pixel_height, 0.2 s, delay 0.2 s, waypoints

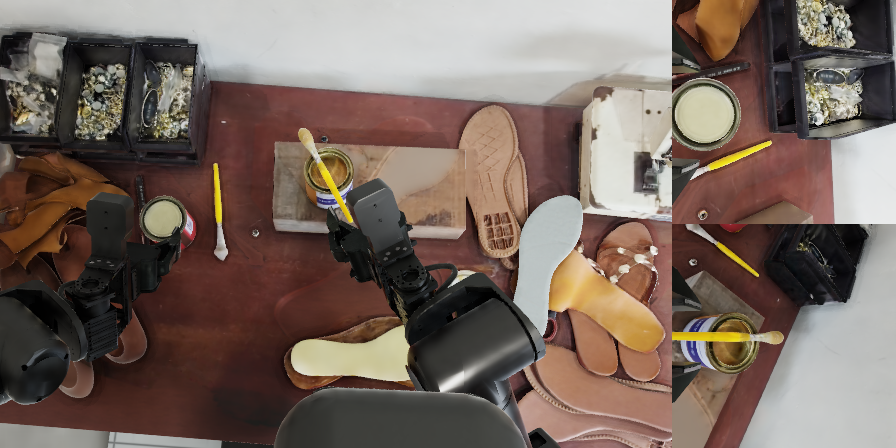R 20 921 247, -35 65 68, 89 0 45, 39. L -268 995 234, 11 74 66, 99 0 -16, 65. Camera 1114, 0 97 24, 100 0 0

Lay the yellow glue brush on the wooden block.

R343202158500500499492 L152232120500500500501
